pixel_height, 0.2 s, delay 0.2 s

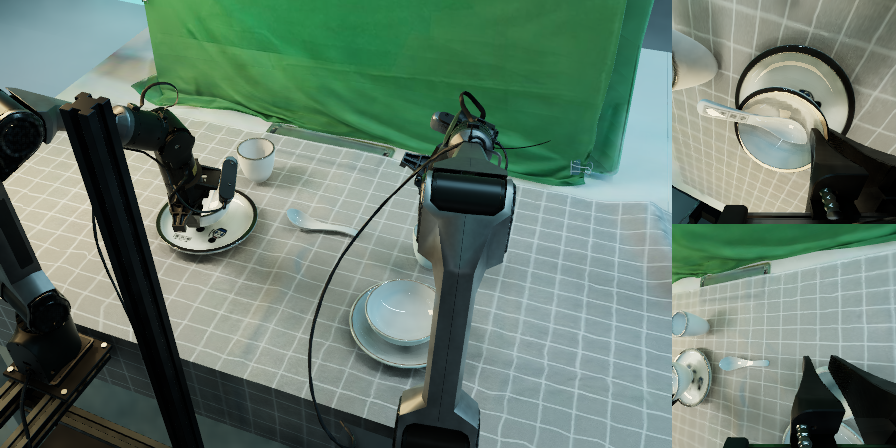R 166 715 873, -11 86 49, 92 28 -29, 27. L -255 773 867, 0 97 23, -4 23 -97, 9. Camera 838, 0 67 74, 100 0 0

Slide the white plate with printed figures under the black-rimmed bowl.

R506204129500512468500 L196224053500501500491
